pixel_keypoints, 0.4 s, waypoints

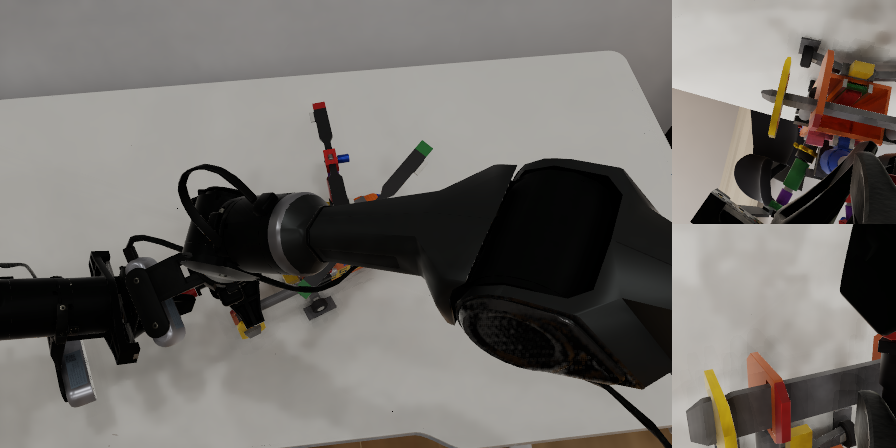R -124 52 682, -16 20 97, -42 -90 11, 13. L -173 83 657, 82 0 58, -45 -62 64, 11. Camera 718, 0 -51 -86

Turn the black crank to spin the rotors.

R389547499396585499387556498 L221613498338591491343610502
